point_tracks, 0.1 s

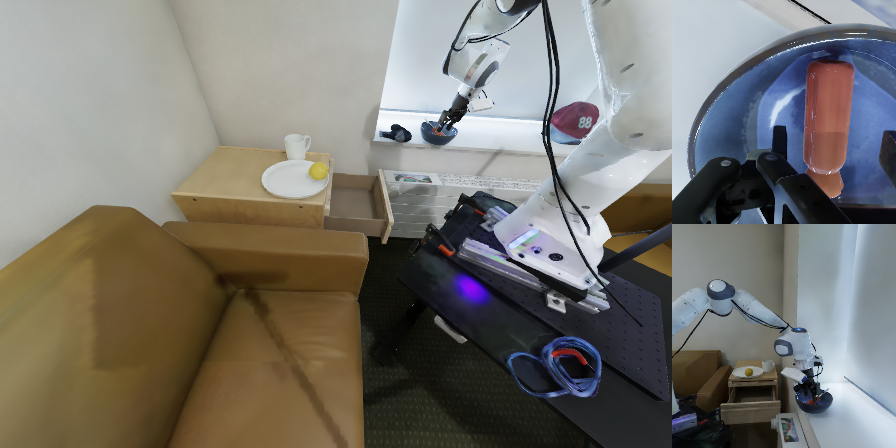R 534 -470 1009, -15 51 84, -90 28 -33, 60. Camera 674, 6 -70 -72
0: (459.6, 104.8, 0.908)
1: (449.3, 128.2, 1.022)
2: (437.7, 130.3, 0.996)

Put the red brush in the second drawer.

0: (457.1, 108.2, 0.923)
1: (446.5, 130.6, 1.039)
2: (435.3, 132.8, 1.010)
